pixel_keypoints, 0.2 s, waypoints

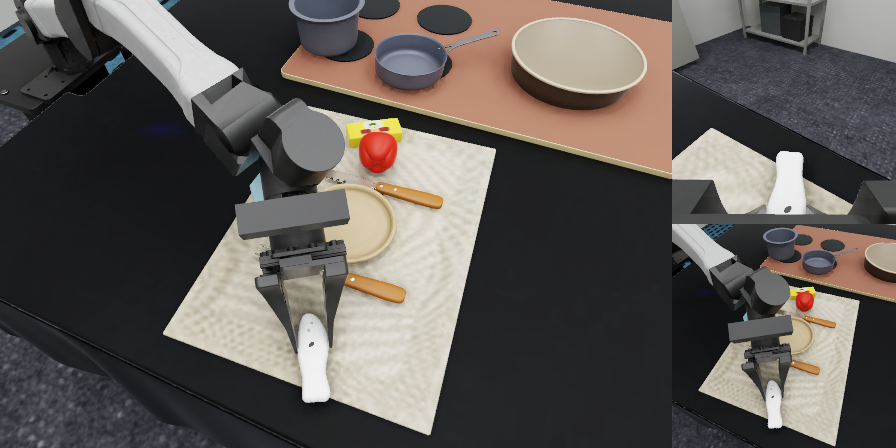R -25 124 466, 17 97 -19, -98 15 -9, 32. Camera 468, -2 -58 -82

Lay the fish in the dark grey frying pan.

R461511502486670501468674506
